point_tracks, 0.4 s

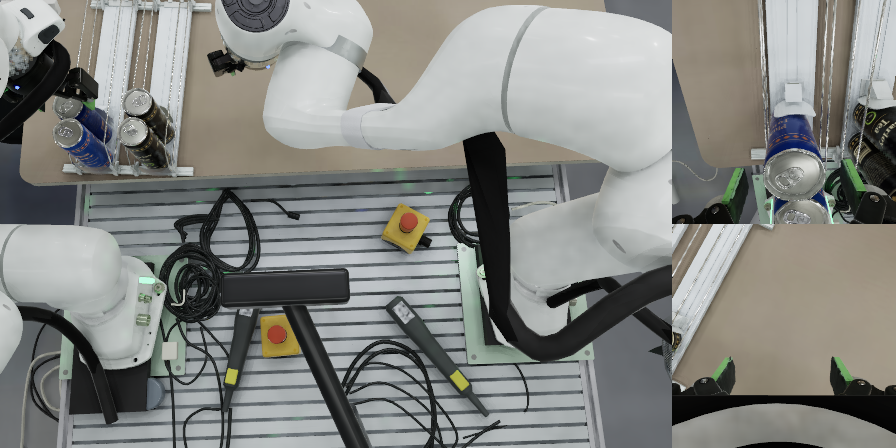R -131 -272 883, -16 -12 98, 91 -41 10, 80. L -459 -202 923, 0 23 97, 100 -4 1, 80. Camera 992, 1 -23 -97
0: (257.2, 43.6, 0.765)
1: (227.7, 70.0, 0.878)
2: (283.9, 47.1, 0.888)
10: (29.5, 71.0, 0.806)
11: (97.7, 105.2, 0.923)
12: (39.1, 107.4, 0.922)

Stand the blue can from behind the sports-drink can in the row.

0: (248.1, 44.8, 0.764)
1: (219.6, 71.2, 0.877)
2: (276.3, 48.1, 0.887)
10: (35.2, 76.1, 0.822)
11: (101.6, 108.8, 0.939)
12: (43.8, 111.1, 0.938)
